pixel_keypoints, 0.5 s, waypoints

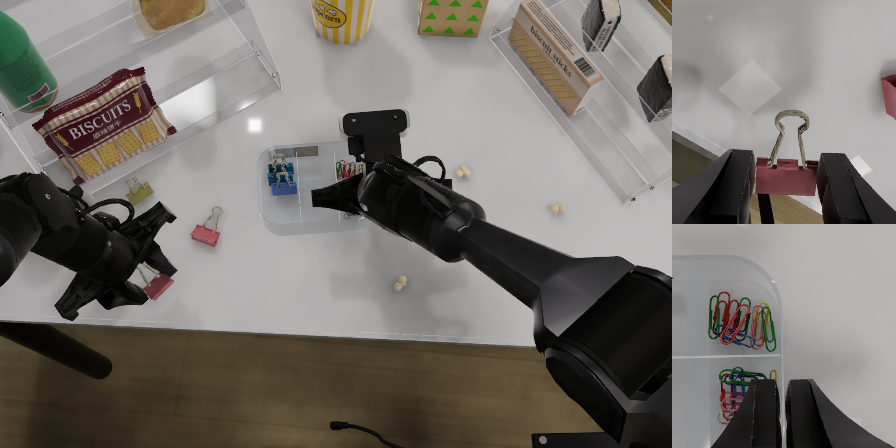R 49 -40 880, -3 -6 100, 100 -7 2, 2. L -220 66 831, 32 35 88, 70 -71 2, 30. Camera 850, 0 -36 -93

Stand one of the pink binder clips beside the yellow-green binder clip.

R549456500532454500546452500 L250577490320535497299577511
